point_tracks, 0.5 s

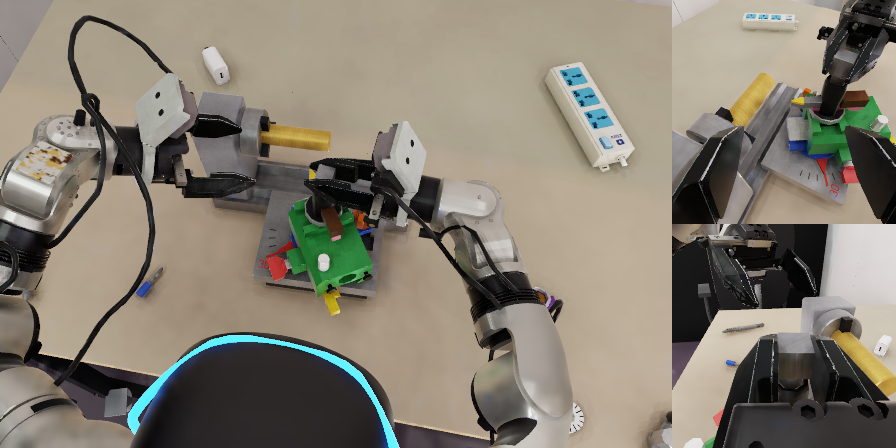R -20 -52 603, -96 -22 15, 26 -85 46, 19. L -107 -75 605, 87 -3 50, 29 84 -46, 70. Camera 710, 0 -46 -89
0: (426.6, 199.3, 0.586)
1: (312.4, 190.7, 0.594)
2: (322.4, 161.7, 0.612)
10: (121.7, 151.0, 0.546)
11: (247.0, 188.2, 0.585)
12: (229.9, 123.9, 0.626)

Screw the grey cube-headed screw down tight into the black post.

0: (388.0, 253.2, 0.555)
1: (303.1, 182.6, 0.596)
2: (330.1, 165.3, 0.606)
10: (121.8, 151.2, 0.546)
11: (247.1, 188.4, 0.585)
12: (229.9, 123.9, 0.626)
